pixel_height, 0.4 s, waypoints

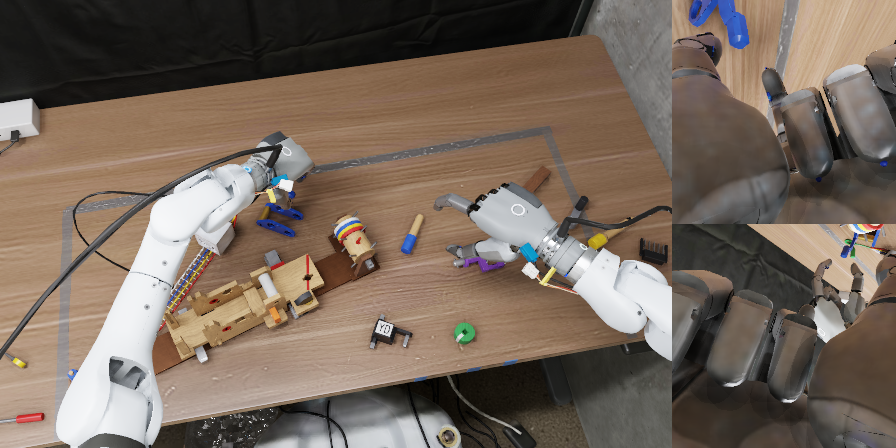R 184 906 472, -45 82 34, 30 50 -81, 57, tips -69 -129 234, -66 -198 235, -30 -145 134, -9 -147 131, 10 -154 122. L -84 1028 614, -16 97 18, 39 -10 91, 36, tips -63 145 224, -63 194 226, -30 153 127, -9 155 123, 10 161 115. Camera 1131, 0 88 47, 100 0 0

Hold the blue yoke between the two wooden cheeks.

R461223224498503511503t500499500i500500500m500500500r500500500 L292190104r500500500
